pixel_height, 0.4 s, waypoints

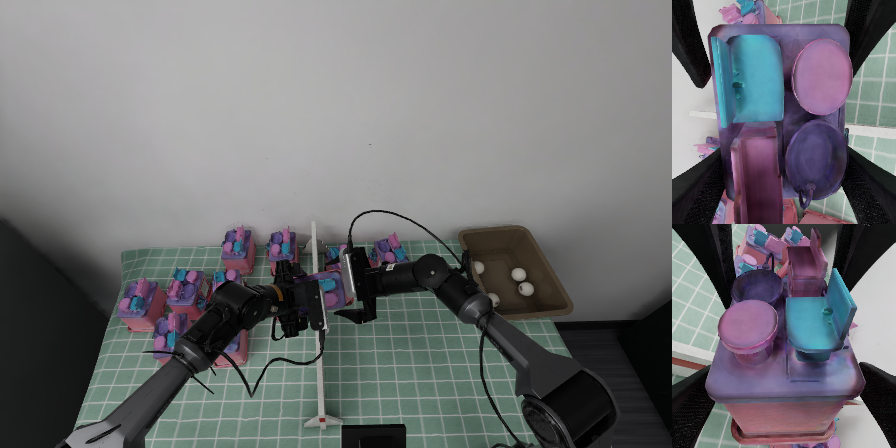R -3 648 386, -79 57 23, -16 -56 81, 99. L -71 651 368, 35 78 52, 15 50 -85, 77. Camera 919, 0 75 66, 100 1 0

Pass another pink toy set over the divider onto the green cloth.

R336287266499500499501 L304295268500500500483
